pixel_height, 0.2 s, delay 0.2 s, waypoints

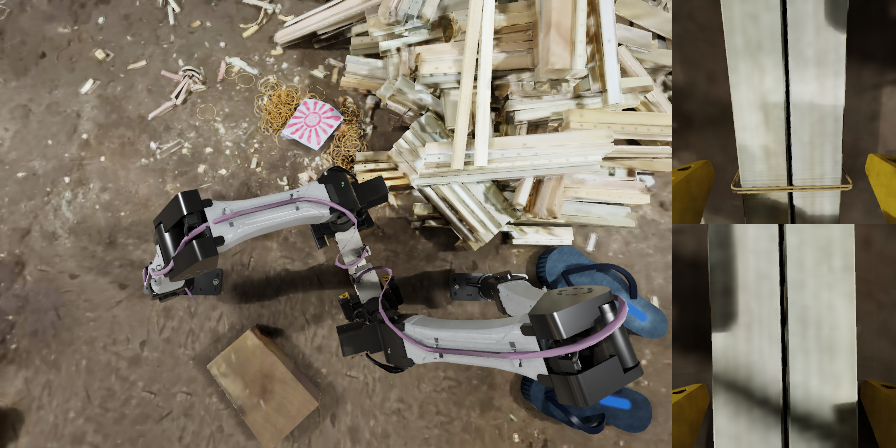R 73 699 -60, -15 91 39, 92 -1 38, 94. L 17 675 82, 9 97 -24, -92 0 -38, 94. Camera 715, -1 99 16, 100 1 0

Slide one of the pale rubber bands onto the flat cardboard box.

R366289016499501500458 L344234040500500500460
